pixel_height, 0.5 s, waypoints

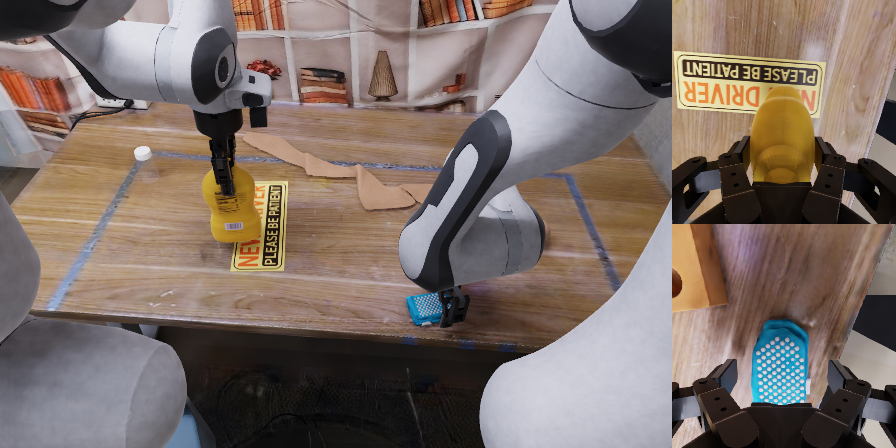R 198 701 518, 0 100 0, 22 0 -98, 80. L -175 553 675, 0 100 1, 10 1 -100, 54. Camera 731, 2 70 71, 100 -3 0

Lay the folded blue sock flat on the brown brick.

R435306019500500500457 L254192142500500500460
